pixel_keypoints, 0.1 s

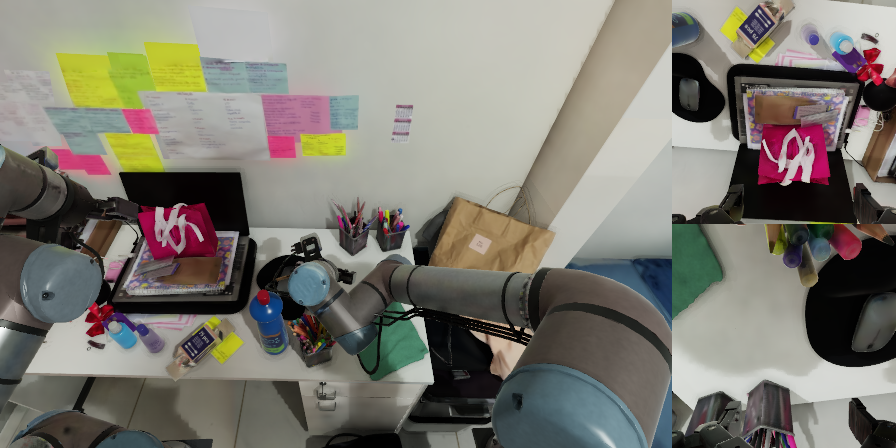R -19 123 947, 10 4 99, -98 -18 11, 87. L -436 -9 681, -5 20 98, -100 5 -6, 88. Camera 947, 2 -66 -75

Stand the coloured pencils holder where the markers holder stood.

R503635367517608400471619368 L233470500245495500306491500
